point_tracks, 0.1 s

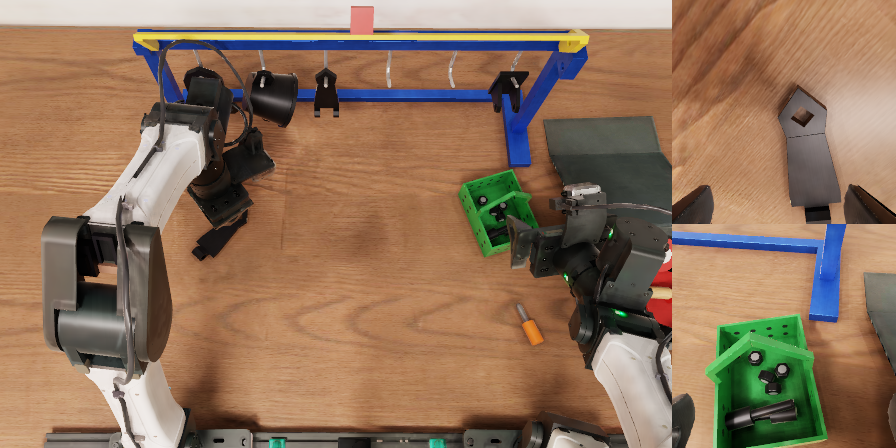R 305 -8 823, -15 -57 81, 99 -14 9, 95. L -183 -34 892, -3 31 95, 61 76 -23, 62. Camera 898, 0 -34 -94
0: (585.9, 270.9, 0.726)
1: (506.3, 223.9, 0.818)
2: (581.0, 213.1, 0.828)
10: (206.6, 172.8, 0.778)
11: (235.6, 222.1, 0.883)
12: (206.6, 183.5, 0.901)

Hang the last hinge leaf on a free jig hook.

0: (571.5, 279.6, 0.761)
1: (490.2, 241.5, 0.851)
2: (559.7, 219.7, 0.863)
10: (208.9, 180.1, 0.785)
11: (238.2, 230.6, 0.887)
12: (210.2, 191.9, 0.909)
